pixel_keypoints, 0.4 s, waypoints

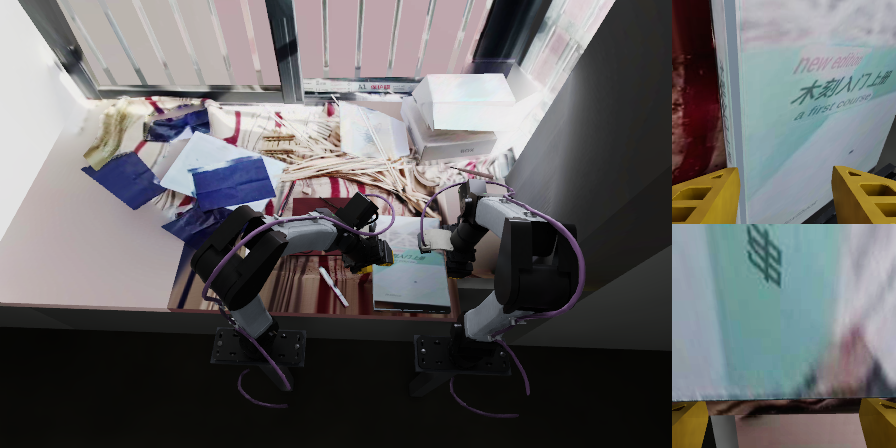R 289 85 974, -9 49 86, 3 -87 50, 74. L 104 99 935, 58 44 69, 82 -34 -47, 43. Camera 907, 0 -51 -86

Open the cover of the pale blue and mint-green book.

R630517500614577498610523502 L528510441567536443547546444
